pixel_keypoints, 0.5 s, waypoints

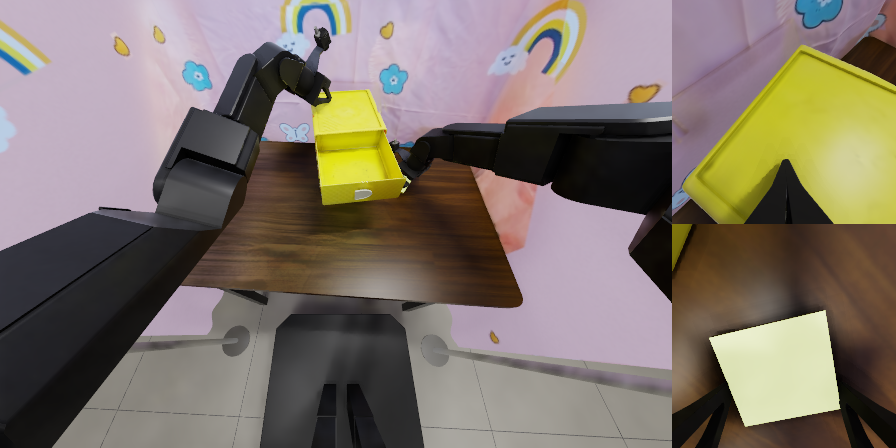R 235 -149 664, -12 41 90, 74 -57 35, 82. L -22 -354 530, 58 -12 81, 66 66 -37, 0. Base. Camera 512, 0 -50 -86

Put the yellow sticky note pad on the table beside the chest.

R585399502560444509574429495 L461292525494325522490321522 B500500499
